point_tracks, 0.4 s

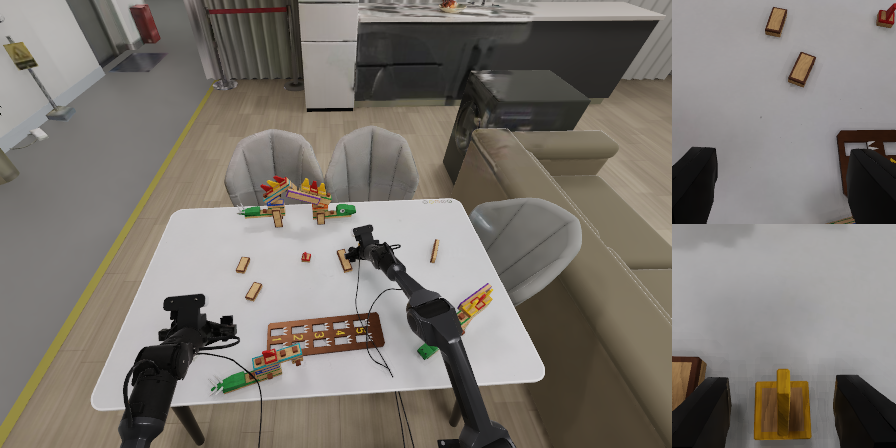R 89 94 1127, -22 -1 97, 95 -23 22, 53. L -295 230 711, -6 2 100, 100 -4 6, 69. Camera 907, 0 -69 -72
0: (370.7, 252.7, 1.010)
1: (350.6, 251.8, 1.119)
2: (369.0, 247.0, 1.135)
10: (188.6, 341.0, 0.592)
11: (229.6, 321.1, 0.714)
12: (190.8, 323.4, 0.708)

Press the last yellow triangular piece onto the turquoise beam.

0: (370.5, 253.4, 1.014)
1: (350.7, 252.9, 1.123)
2: (368.7, 248.2, 1.138)
10: (188.5, 341.1, 0.591)
11: (229.7, 321.1, 0.714)
12: (190.5, 323.5, 0.708)
